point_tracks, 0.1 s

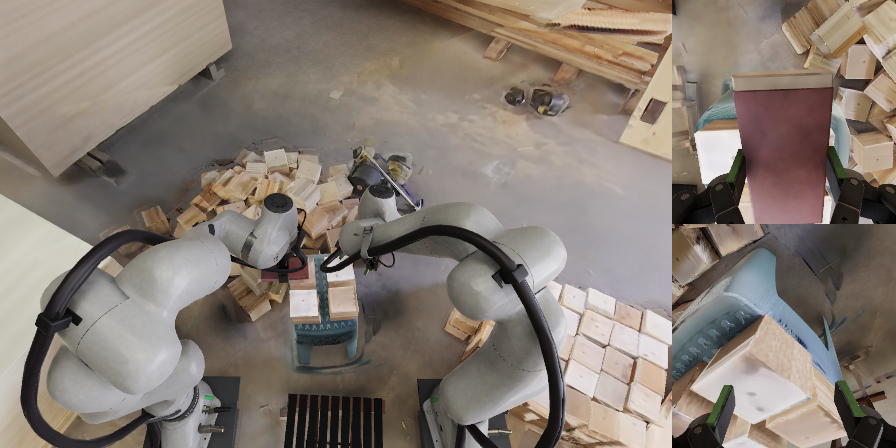R 58 134 1288, -18 65 74, 84 50 -23, 91. L -161 136 1209, -8 55 83, -10 -84 54, 71. Camera 1244, 2 -54 -84
0: (362.1, 242.8, 1.199)
1: (339.4, 256.5, 1.300)
2: (368.2, 274.2, 1.275)
10: (282.0, 249.2, 1.109)
11: (282.8, 255.5, 1.234)
12: (283.7, 282.3, 1.185)

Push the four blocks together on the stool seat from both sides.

0: (372.7, 247.4, 1.183)
1: (349.9, 257.2, 1.291)
2: (373.7, 281.2, 1.253)
10: (300.4, 248.1, 1.120)
11: (299.9, 260.1, 1.234)
12: (300.9, 274.8, 1.207)
